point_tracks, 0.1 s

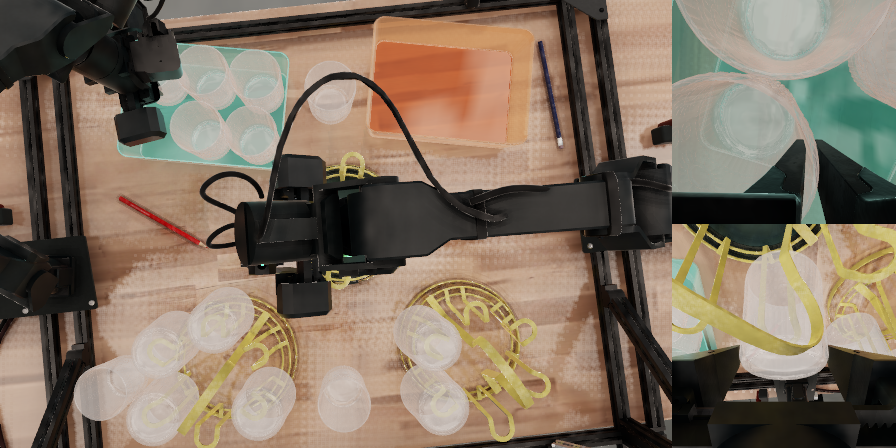R -71 20 618, -46 10 88, 5 100 -8, 71. L -275 -203 720, 13 1 99, 21 98 -4, 4. Camera 799, 1 -4 -100
0: (321.8, 232.2, 0.512)
1: (280.2, 205.0, 0.622)
2: (282.8, 274.6, 0.614)
10: (107.6, 63.4, 0.601)
11: (156.9, 98.6, 0.720)
12: (153.7, 83.1, 0.720)

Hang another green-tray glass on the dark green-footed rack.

0: (321.7, 235.1, 0.516)
1: (280.9, 211.5, 0.625)
2: (282.9, 270.2, 0.620)
10: (107.6, 63.4, 0.601)
11: (156.6, 97.2, 0.720)
12: (154.0, 84.5, 0.720)
